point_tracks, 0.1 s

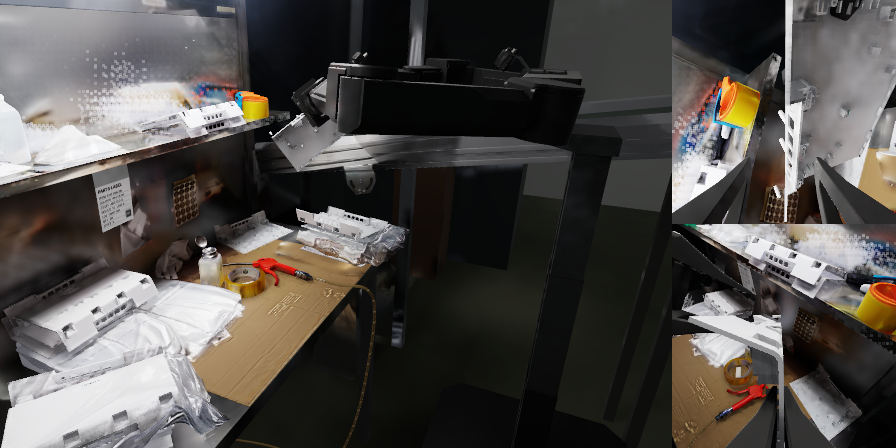R 6 -341 1272, -89 42 -18, -38 -46 81, 4. L -77 -300 1193, -33 -6 94, 59 76 25, 44. Camera 626, 0 -93 -38
0: (375.6, 86.4, 1.294)
1: (339.7, 103.1, 1.263)
2: (336.4, 101.0, 1.282)
10: (319.9, 100.2, 1.080)
11: (313.9, 119.4, 1.201)
12: (299.0, 99.1, 1.185)

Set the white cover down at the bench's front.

0: (375.6, 86.5, 1.294)
1: (339.4, 103.0, 1.265)
2: (336.7, 101.3, 1.281)
10: (319.6, 100.5, 1.091)
11: (313.3, 119.0, 1.211)
12: (300.1, 101.0, 1.198)
